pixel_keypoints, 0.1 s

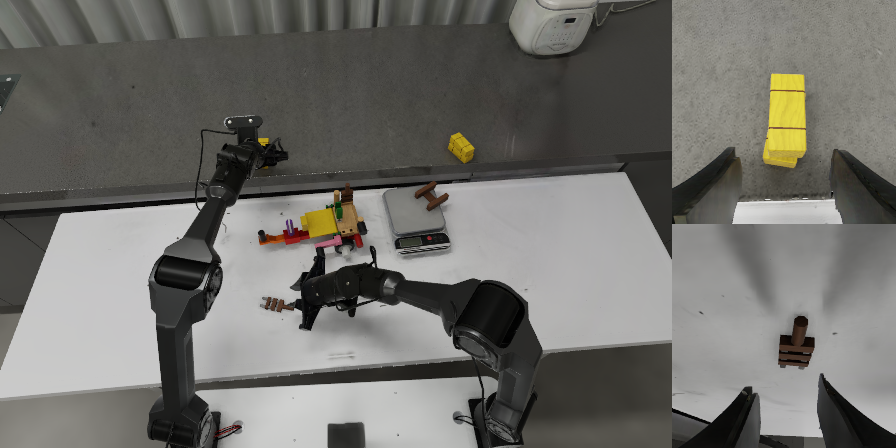R -92 163 920, -60 26 75, -15 89 -43, 32. L -191 -170 1009, -1 -23 97, 100 -2 1, 49. Camera 933, -2 -53 -85

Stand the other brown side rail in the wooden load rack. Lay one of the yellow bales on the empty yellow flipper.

R490604514464600515459637510 L414403500438397500408398500
